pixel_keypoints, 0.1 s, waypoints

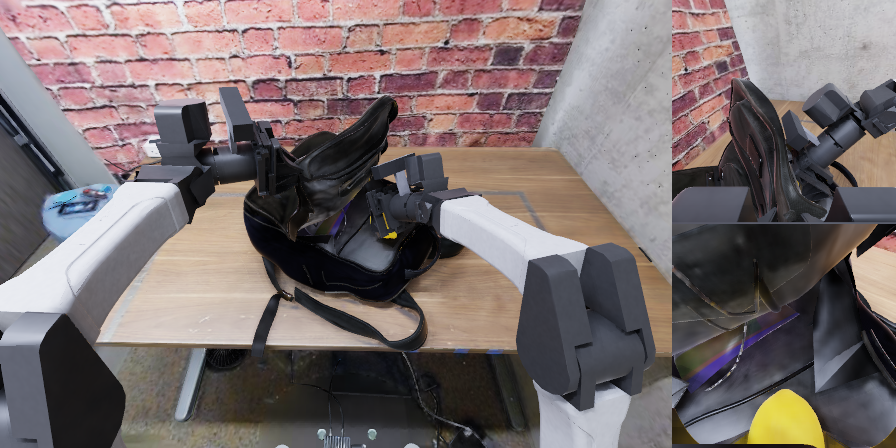R 112 3 738, -40 -4 91, 86 -36 36, 55. L -56 -88 556, 91 -21 37, 39 75 -54, 14. Camera 641, -1 -69 -72

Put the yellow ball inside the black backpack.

R575514527538515534550507513 L399442500471431507466420493
